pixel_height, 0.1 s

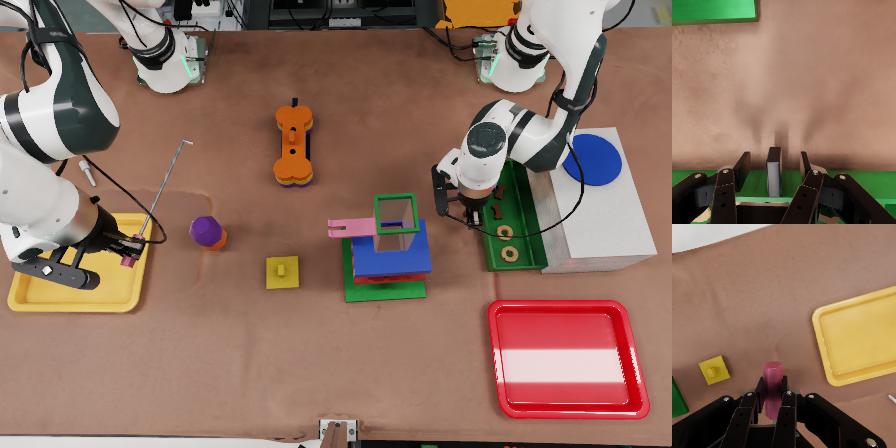R -406 734 225, 0 100 1, -97 0 25, 22. L 326 1007 410, 17 98 0, -3 0 100, 58. Camera 1039, -2 93 35, 100 2 0

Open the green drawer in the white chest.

R130252305500500500478 L473208062500499499499
